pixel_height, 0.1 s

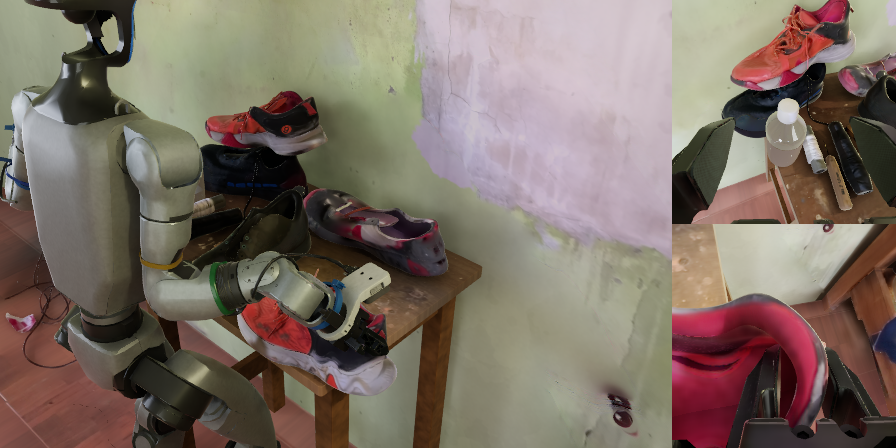R 60 718 792, 62 74 25, 54 -17 -82, 22. L -379 574 1273, 87 29 40, 44 -7 -90, 82. Camera 785, 0 54 84, 100 0 0

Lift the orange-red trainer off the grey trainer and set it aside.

R377346067500500500521 L133113212
